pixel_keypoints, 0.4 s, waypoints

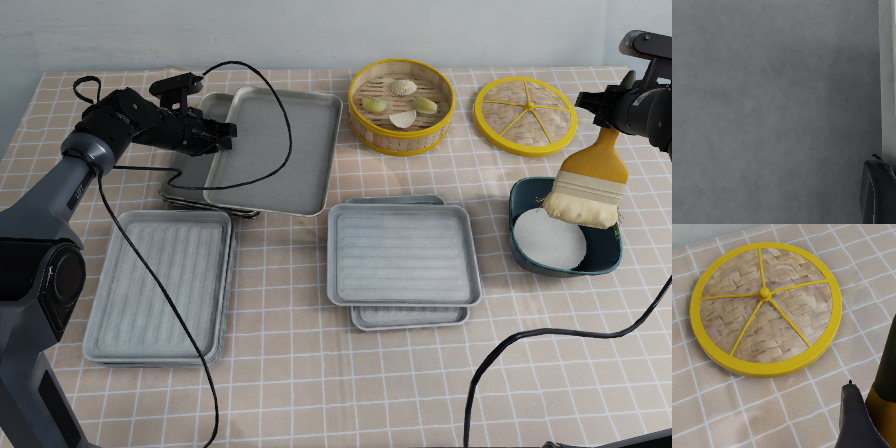R 411 -168 658, 23 -27 94, 95 27 -16, 29. L -198 -142 787, 39 -1 92, 92 -7 -39, 5. Camera 727, 0 -50 -86

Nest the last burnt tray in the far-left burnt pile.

R814333500772326497787332504 L293323568353349555345351554
